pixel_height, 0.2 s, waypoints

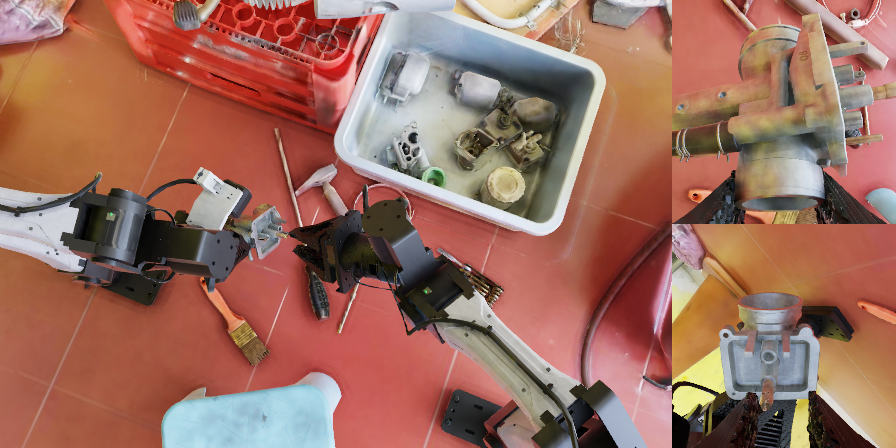R -52 968 200, -83 48 28, 13 66 -74, 27. L -147 977 195, 43 88 19, 83 -30 -48, 34. Camera 1146, 0 97 23, 100 0 0

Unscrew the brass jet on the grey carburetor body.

R292237184505501502493 L235246169500500500466
